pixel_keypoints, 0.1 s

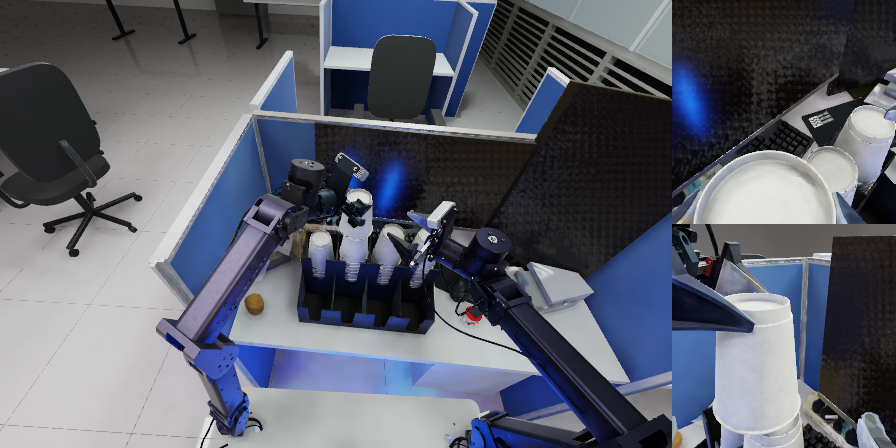R 154 5 636, -76 -49 42, 65 -54 53, 86. L 53 -60 653, 73 -16 67, 61 59 -53, 62. Camera 869, 3 -68 -74

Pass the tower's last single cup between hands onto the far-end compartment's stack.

R613545500552526495576486503 L497474502547486489528457490
